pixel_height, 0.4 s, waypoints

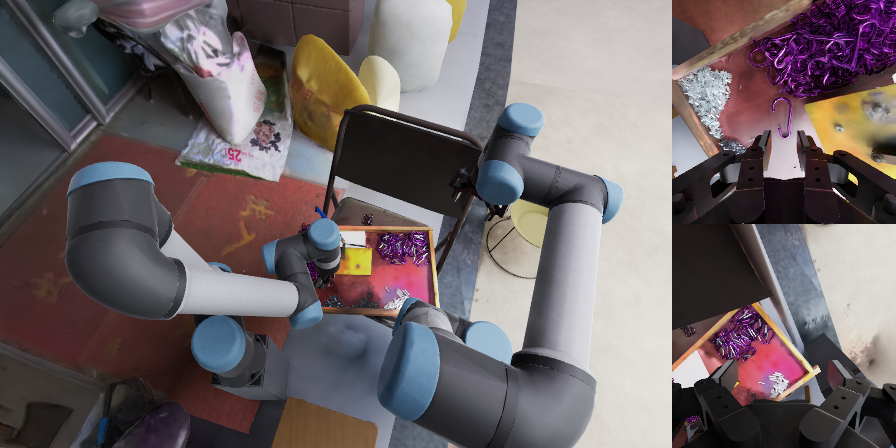R 331 750 496, -2 100 -2, 74 0 -67, 85. L -44 1014 414, 0 100 0, 47 0 88, 25. Camera 1062, -2 86 52, 100 2 0

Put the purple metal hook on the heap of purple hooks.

L328282019499504500501
